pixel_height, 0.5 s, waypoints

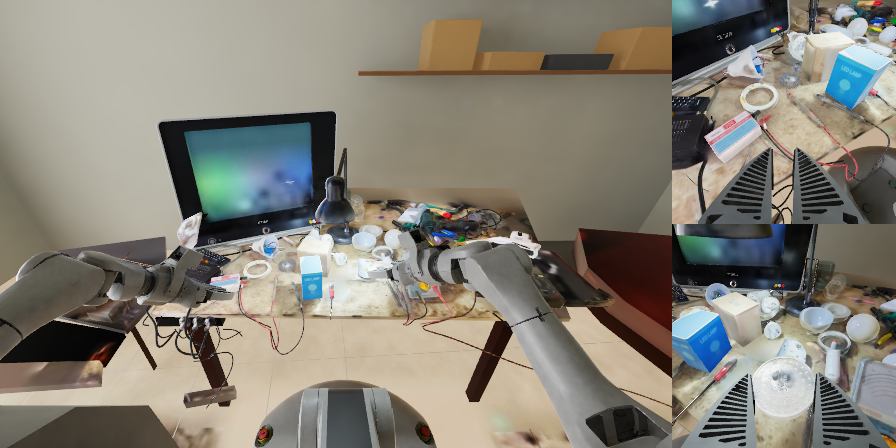R 140 533 643, -39 61 69, 87 0 49, 80. L -321 565 576, 34 72 60, 87 -1 -49, 27. Base. Camera 642, 0 50 86, 100 0 0

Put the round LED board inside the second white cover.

R385267119500500500493 L226293078500501501501 B500500500
